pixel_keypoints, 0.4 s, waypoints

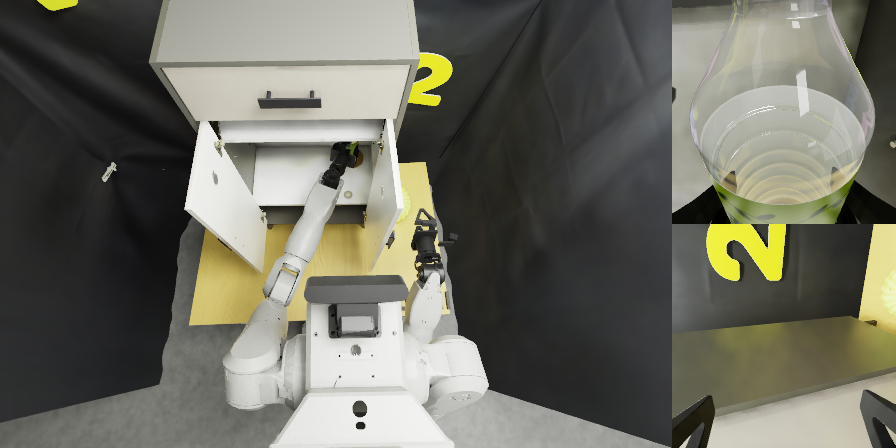R 288 -13 1132, 1 -78 63, 5 63 77, 89. L 58 -324 1351, 36 -76 54, 93 34 -13, 58. Camera 1607, -1 -33 -94

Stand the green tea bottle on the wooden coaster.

R589538498586478494582510502 L506411507523384508510378505
